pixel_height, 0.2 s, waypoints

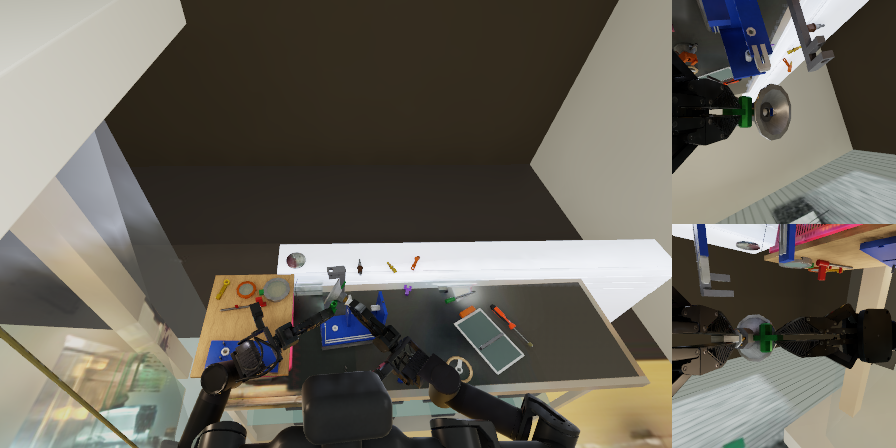R 72 913 516, -70 -29 66, 16 -96 -25, 10. L -6 908 485, 85 0 52, 15 -95 -26, 8. Camera 1179, 1 73 68, 100 -2 0

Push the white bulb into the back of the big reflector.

R353305267500500500490 L328314271500500500492
